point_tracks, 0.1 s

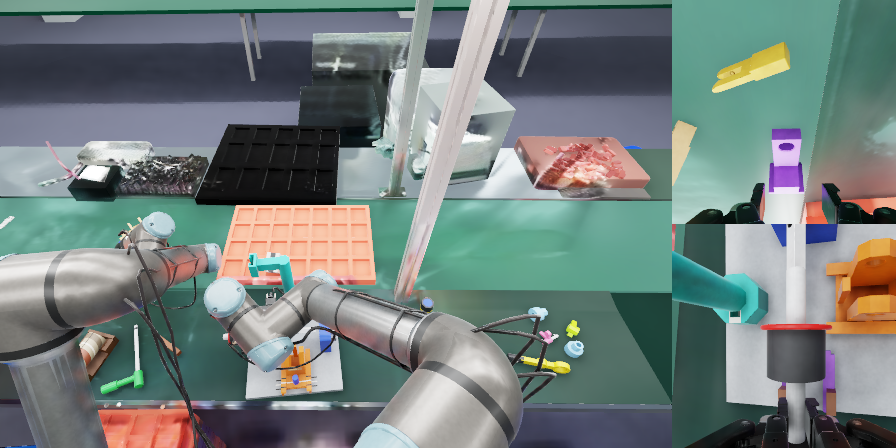R -217 290 949, -2 50 87, 9 86 -50, 16. L -697 133 1108, -75 43 50, -4 73 -68, 50. Camera 974, 0 -68 -73
0: (244.6, 321.8, 0.845)
1: (254.0, 326.9, 0.958)
2: (253.7, 340.9, 0.940)
10: (128.2, 252.0, 1.048)
11: (104.6, 276.4, 1.084)
12: (115.4, 258.0, 1.132)

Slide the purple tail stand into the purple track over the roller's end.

0: (244.4, 322.4, 0.846)
1: (253.7, 330.4, 0.955)
2: (253.5, 338.1, 0.945)
10: (127.6, 251.7, 1.051)
11: (104.0, 275.8, 1.087)
12: (114.6, 257.5, 1.134)
